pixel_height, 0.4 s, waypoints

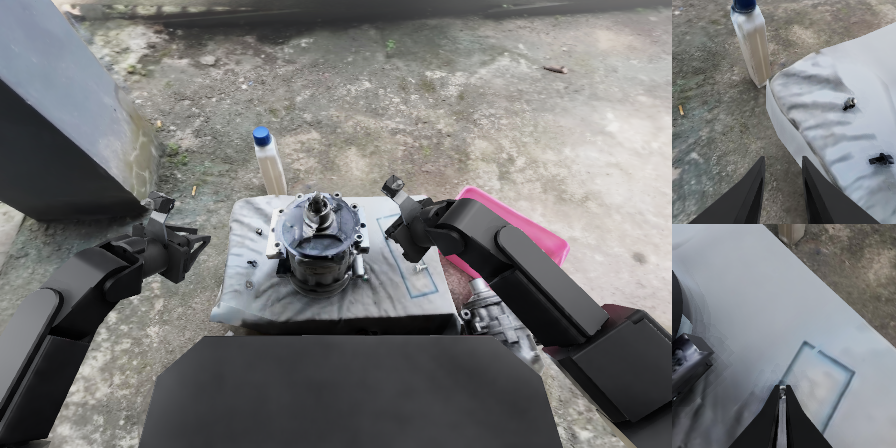R 110 511 273, -43 82 37, 67 1 74, 5. L -251 493 253, 35 65 67, 89 0 -46, 29. Base. Camera 771, 0 87 50, 100 -1 0

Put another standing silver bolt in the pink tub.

R413229275494499496495 L199237278500500500501 B500500500
